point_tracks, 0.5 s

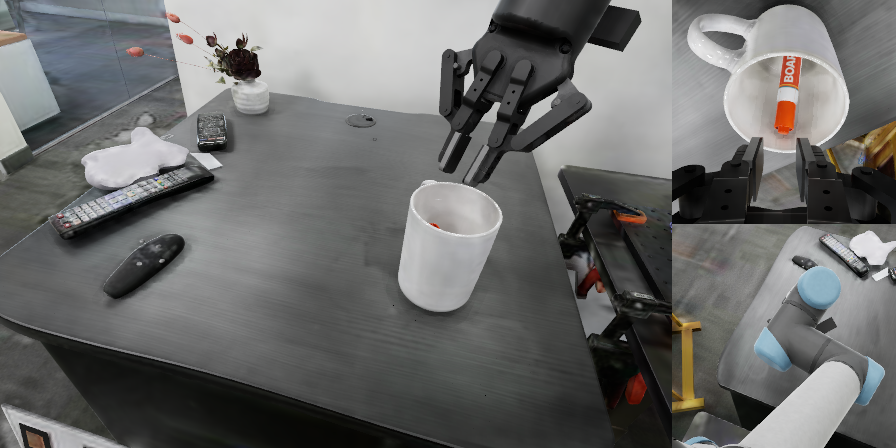R 120 -59 354, -37 85 38, 64 52 -56, 21. Camera 347, 4 -77 -63
0: (541.7, 21.5, 0.309)
1: (449.3, 149.9, 0.365)
2: (486.5, 169.2, 0.342)

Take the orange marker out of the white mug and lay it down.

0: (539.0, 33.0, 0.312)
1: (448.5, 159.5, 0.367)
2: (485.0, 178.7, 0.343)
